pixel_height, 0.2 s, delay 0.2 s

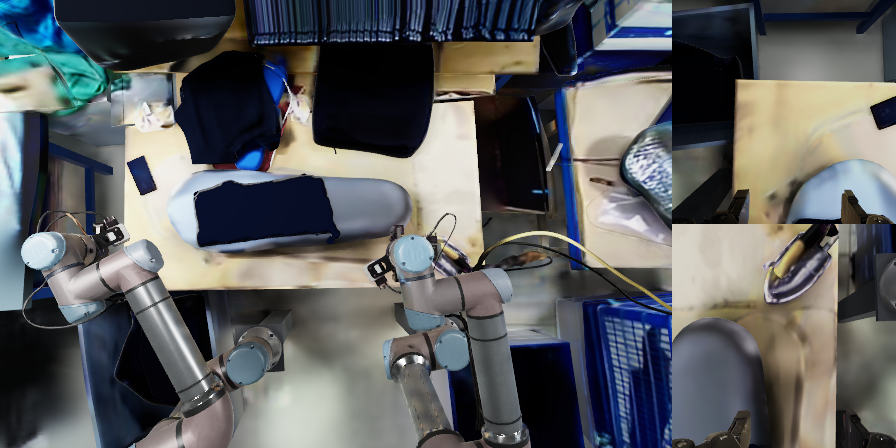R 159 1195 9, -1 100 1, 2 1 -100, 69. L -585 1192 14, 0 100 0, -2 0 100, 70. Camera 1543, 0 100 7, 100 0 0

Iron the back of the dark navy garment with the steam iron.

R399251337500505500501 L116252353500500500501
